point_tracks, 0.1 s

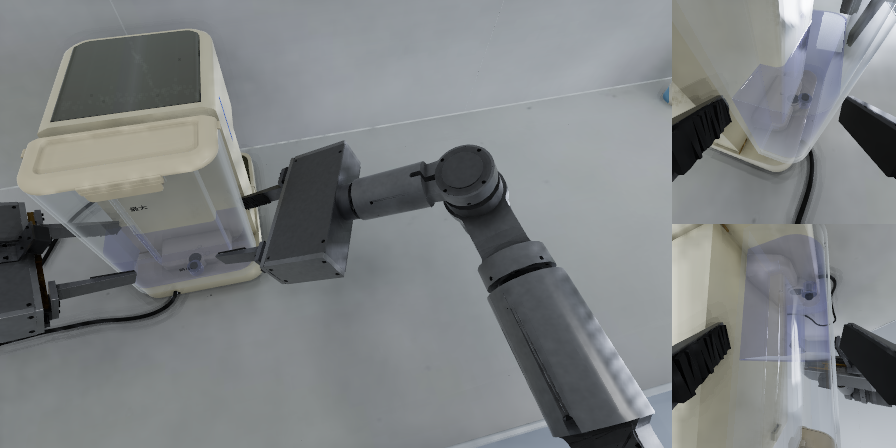R -131 6 497, -86 18 49, -14 82 -55, 82. L -288 37 481, 74 -10 67, 52 70 -48, 81. Camera 545, 0 -56 -83
0: (311.9, 211.2, 0.439)
1: (248.9, 199.0, 0.525)
2: (227.0, 261.5, 0.469)
10: (-9.8, 268.8, 0.402)
11: (125.1, 282.6, 0.457)
12: (106.8, 225.3, 0.506)

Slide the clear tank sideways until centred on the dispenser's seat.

0: (314.8, 210.6, 0.439)
1: (251.3, 198.8, 0.525)
2: (230.0, 260.8, 0.470)
10: (-13.8, 269.6, 0.401)
11: (121.7, 283.0, 0.457)
12: (103.8, 225.9, 0.505)
